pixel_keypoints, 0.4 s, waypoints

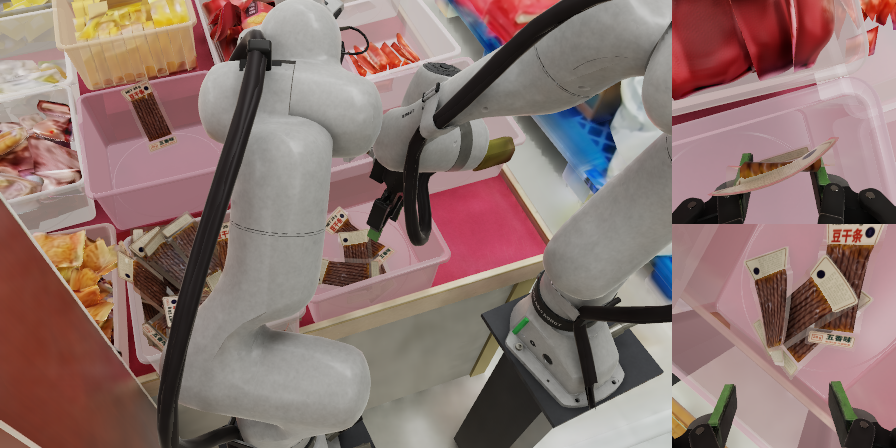R 91 5 1154, -23 73 64, 51 -47 72, 76. L -42 -344 1359, 9 25 97, 98 -17 -5, 50. Camera 1113, 0 -58 -82

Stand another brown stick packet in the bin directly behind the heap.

R554452526533533536544514508 L476233504490273504476277503
